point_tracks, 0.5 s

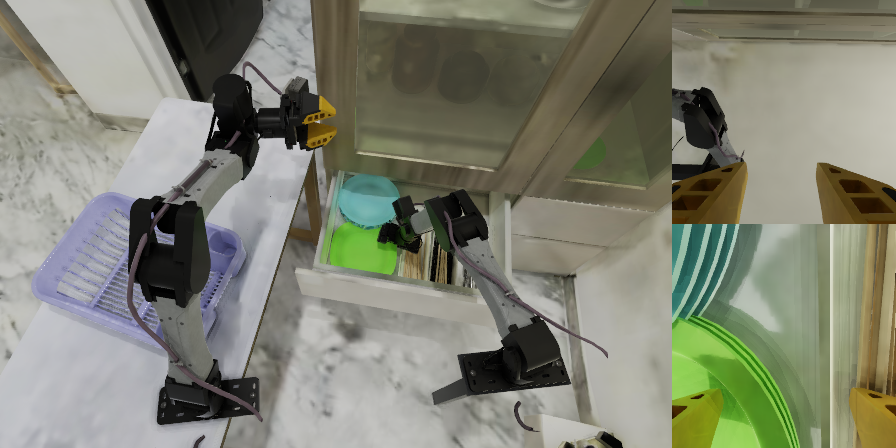R 201 63 1329, -15 26 95, 95 30 7, 78. L -12 -195 751, 100 -2 -2, -3 -50 -87, 42. Camera 860, -2 -47 -88
0: (407.0, 234.3, 1.215)
1: (381.8, 238.2, 1.326)
2: (409.2, 246.9, 1.332)
10: (267.1, 123.3, 0.754)
11: (329.0, 109.5, 0.724)
12: (330.4, 133.2, 0.778)

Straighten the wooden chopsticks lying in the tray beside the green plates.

0: (407.2, 230.3, 1.206)
1: (381.8, 233.8, 1.318)
2: (408.9, 242.7, 1.325)
10: (267.1, 123.4, 0.754)
11: (329.0, 109.5, 0.724)
12: (330.4, 133.2, 0.778)
